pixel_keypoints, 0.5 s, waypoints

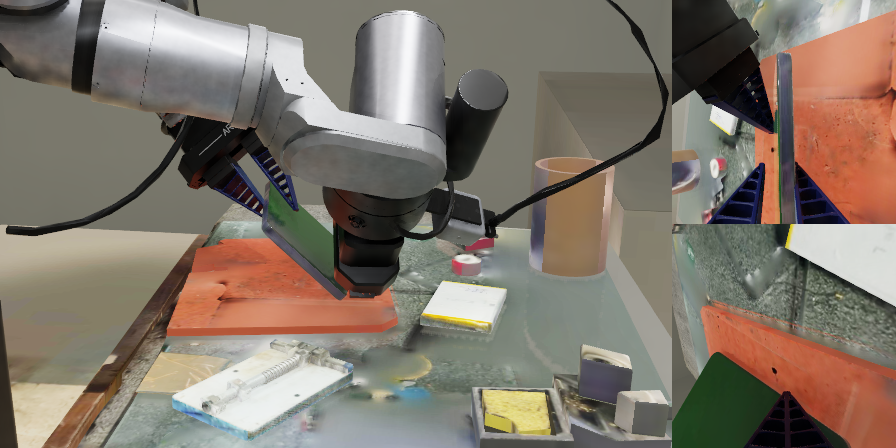R 14 51 841, -4 45 89, 3 89 -45, 0. L -55 -14 852, 58 77 -26, -76 63 15, 22. Camera 321, 0 -96 -29

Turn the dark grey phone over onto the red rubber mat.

R521495500514564499515591499 L375374510413535512464472508
